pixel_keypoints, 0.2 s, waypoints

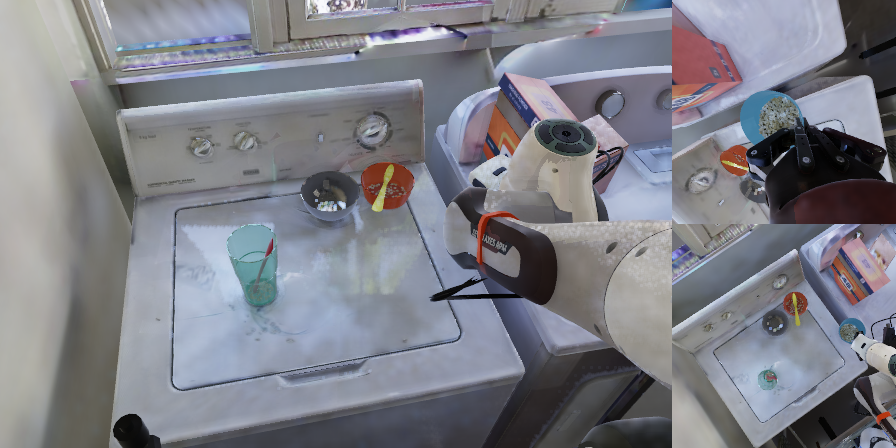R 276 63 891, 4 48 88, -22 86 -46, 6. Camera 804, 0 -68 -73

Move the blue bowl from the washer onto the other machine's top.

R698498499681541496679555500
